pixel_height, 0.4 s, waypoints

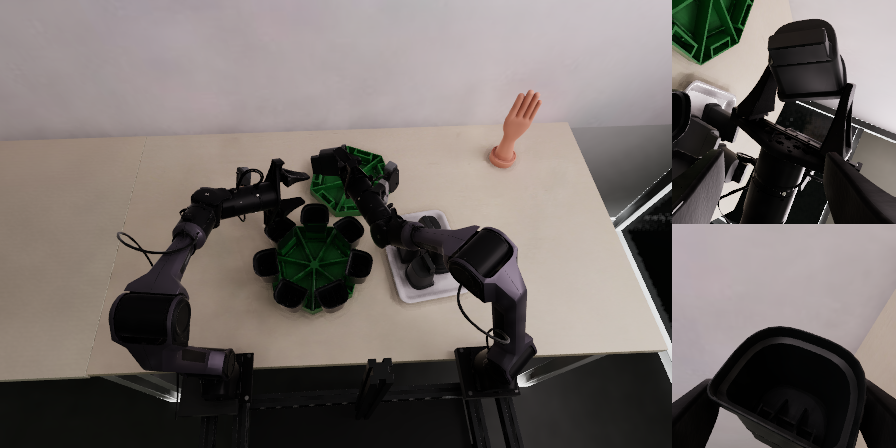R 10 777 624, -47 3 88, 14 99 5, 80. L -85 750 530, 77 41 49, 21 -89 41, 62. Camera 1010, -1 86 50, 100 1 0

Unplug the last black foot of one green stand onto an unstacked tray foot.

R354172239500510520481 L315173271505497493501
